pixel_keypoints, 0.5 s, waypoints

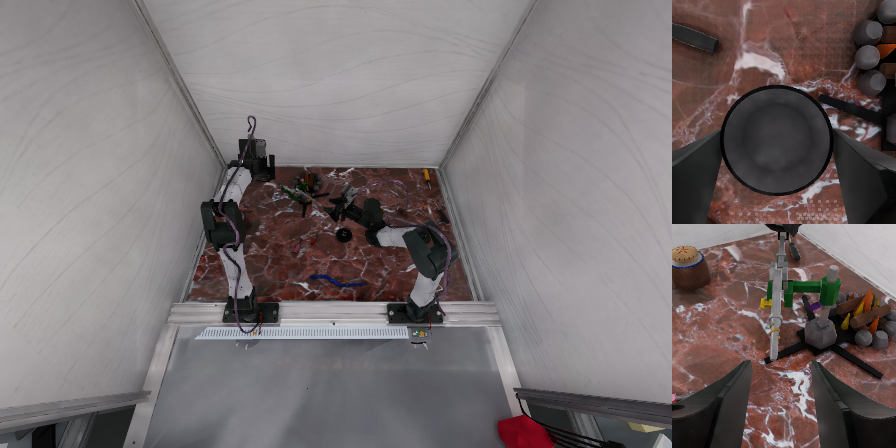R -28 -77 958, -85 -47 25, 53 -75 40, 42. L -313 -218 1071, 4 -25 97, 100 2 -3, 72. Camera 964, 1 -51 -86

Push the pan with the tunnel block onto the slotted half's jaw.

R512495530483482517492463520 L420429500435427501424426499
